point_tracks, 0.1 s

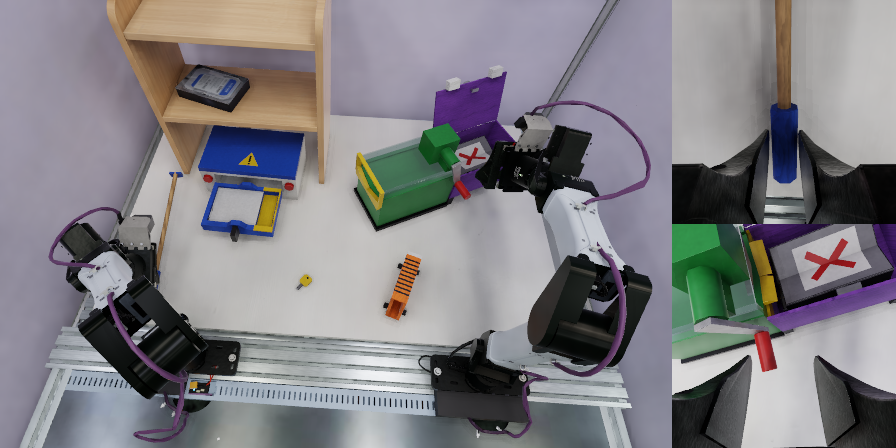R 348 -114 884, -24 -41 88, 97 -2 26, 51. L -423 123 903, -2 -1 100, 100 1 2, 21. Camera 888, 2 -52 -85
0: (526.9, 191.3, 0.779)
1: (477.3, 173.1, 0.875)
2: (504.6, 173.3, 0.894)
10: (124.2, 286.7, 0.783)
11: (160.4, 277.8, 0.904)
12: (142.4, 277.7, 0.903)

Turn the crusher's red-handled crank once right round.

0: (525.0, 176.1, 0.776)
1: (478.5, 163.2, 0.881)
2: (505.4, 170.8, 0.897)
10: (129.0, 292.1, 0.797)
11: (160.0, 283.2, 0.917)
12: (151.4, 283.1, 0.917)
